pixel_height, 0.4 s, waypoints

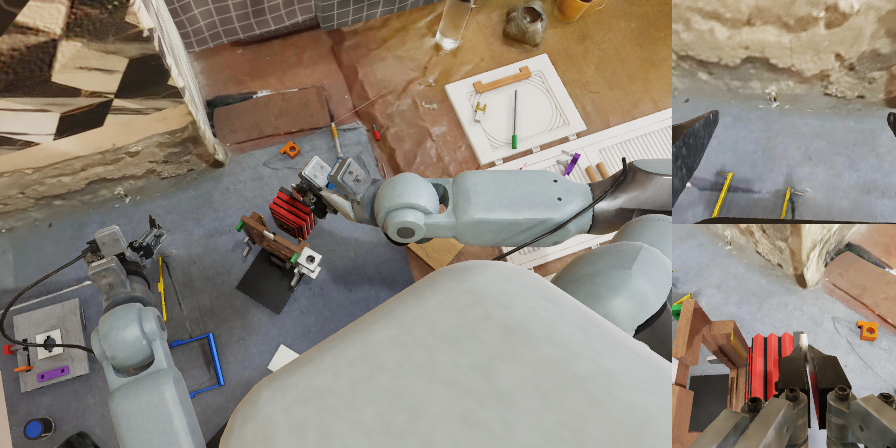R -75 923 348, -60 71 37, 52 -1 86, 4. L -407 949 282, -34 56 75, 92 3 39, 101. Camera 1202, 0 96 29, 100 0 0

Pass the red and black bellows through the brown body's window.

R284207282498499498496
